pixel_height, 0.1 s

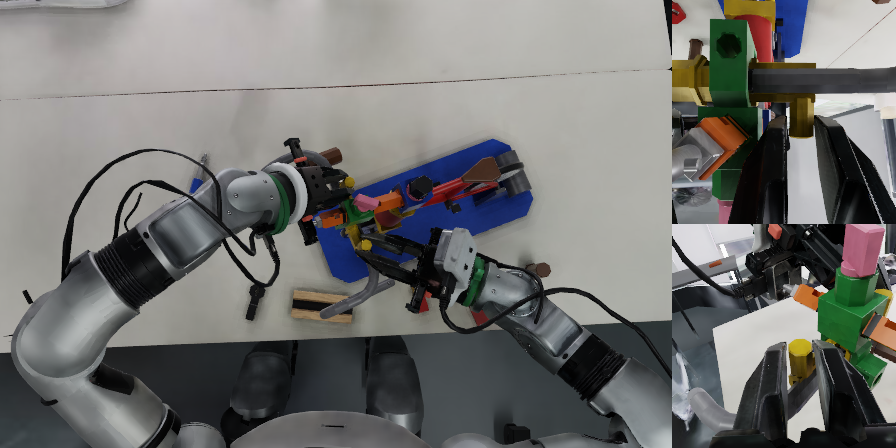R 29 646 70, -94 4 34, 35 18 92, 12. L 1 644 143, 65 71 28, -38 -2 93, 12. Camera 862, -1 99 15, 100 1 0

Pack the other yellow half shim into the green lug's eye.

R370243216503499500488 L350192218498503499488
